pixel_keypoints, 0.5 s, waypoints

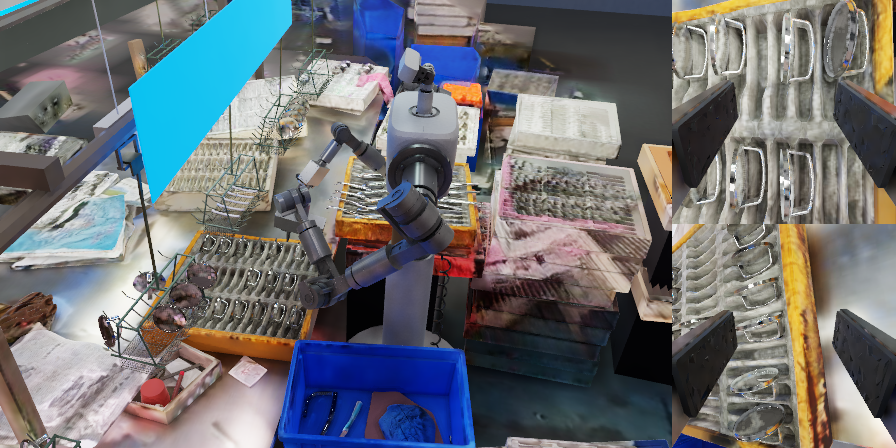R -161 -90 2270, -60 78 16, 22 -3 97, 56. L -138 57 2085, -13 46 88, 96 28 -1, 56. Camera 1520, 0 -83 -56

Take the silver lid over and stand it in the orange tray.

done
